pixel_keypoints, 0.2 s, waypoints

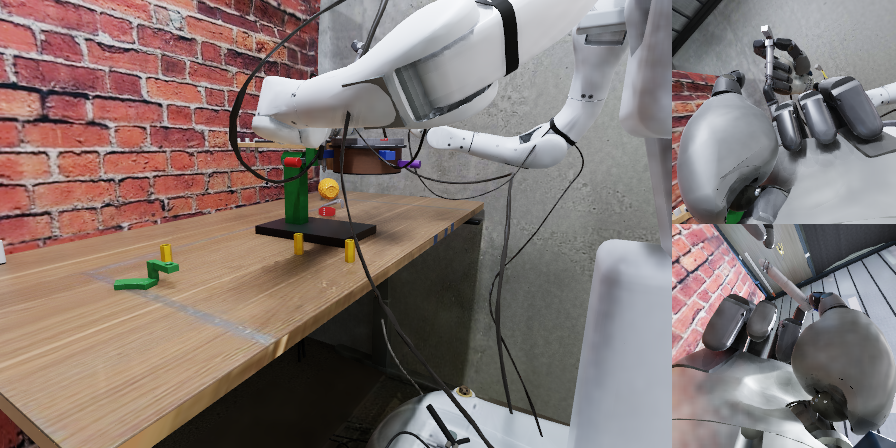R 61 -403 883, -43 20 -88, 82 50 -28, 10, tips -59 -152 225, -58 -170 224, -30 -140 134, -6 -137 139, 10 -146 127. L 3 -322 857, 17 -96 24, 62 29 73, 29, tips -60 151 218, -58 189 218, -28 153 120, -7 157 116, 12 161 110. Camera 242, 0 -98 -22

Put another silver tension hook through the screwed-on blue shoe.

R552266514531257519538260521i500500500m500500500 L492359500509298503493277497t500500500i500500500m500500500r500500500
